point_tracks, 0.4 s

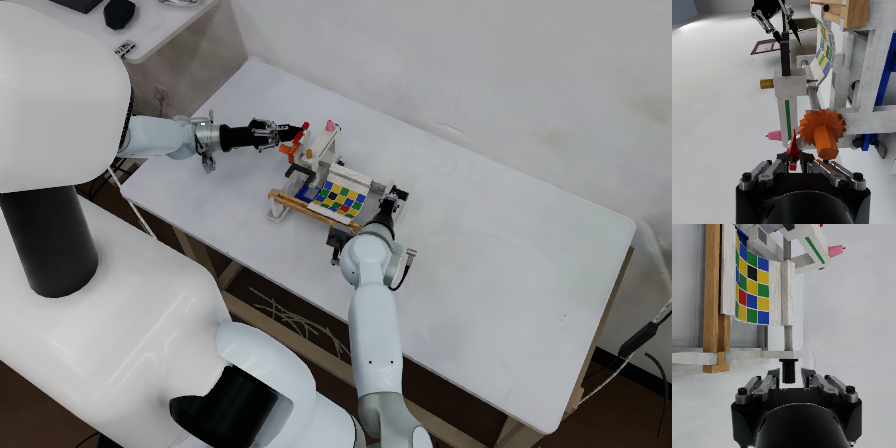R 127 -54 1285, 24 -43 87, 21 -85 -48, 31. L -89 -224 1389, 100 -8 -4, 7 49 87, 18. Camera 1183, -2 -55 -84
0: (383.0, 222.8, 1.181)
1: (389.2, 210.0, 1.298)
2: (395.1, 190.1, 1.273)
10: (250.5, 136.1, 1.393)
11: (300.3, 136.7, 1.405)
12: (298.3, 126.9, 1.372)

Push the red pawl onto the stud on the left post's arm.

0: (382.9, 222.9, 1.181)
1: (389.1, 210.2, 1.298)
2: (395.1, 190.1, 1.273)
10: (250.8, 136.1, 1.394)
11: (300.8, 138.3, 1.411)
12: (298.5, 126.0, 1.369)
